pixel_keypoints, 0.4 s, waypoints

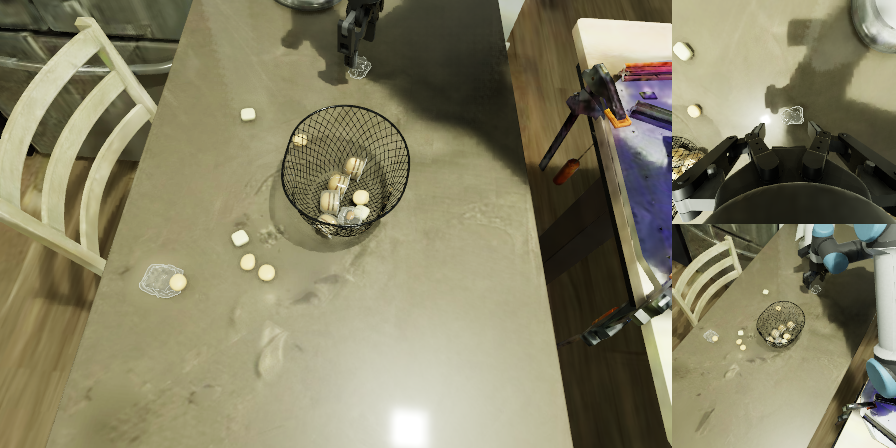R 42 -309 752, -1 46 89, 44 -80 42, 67. Camera 591, 1 -46 -89

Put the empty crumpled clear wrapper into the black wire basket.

R528166561514281552531231553
